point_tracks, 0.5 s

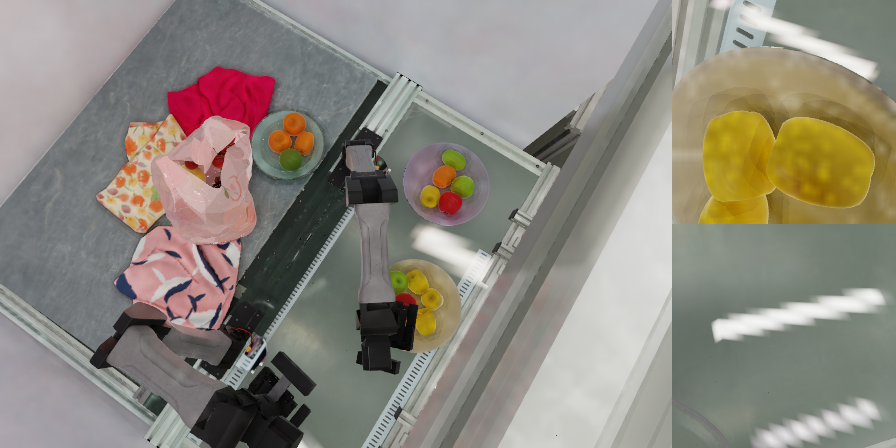R -143 416 787, 18 37 91, 74 56 -37, 74. L 166 199 928, 47 25 85, -86 -8 50, 58. Camera 1053, 0 -19 -98
0: (244.0, 431.9, 0.678)
1: (252.3, 407.5, 0.805)
2: (283.0, 441.5, 0.770)
10: (386.2, 301.7, 0.826)
11: (389.0, 302.5, 0.948)
12: (419.5, 308.5, 0.908)

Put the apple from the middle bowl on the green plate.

0: (244.1, 432.0, 0.678)
1: (252.4, 407.6, 0.805)
2: (283.1, 441.6, 0.770)
10: (401.8, 269.3, 0.768)
11: (398.6, 271.8, 0.891)
12: (429.1, 277.1, 0.861)
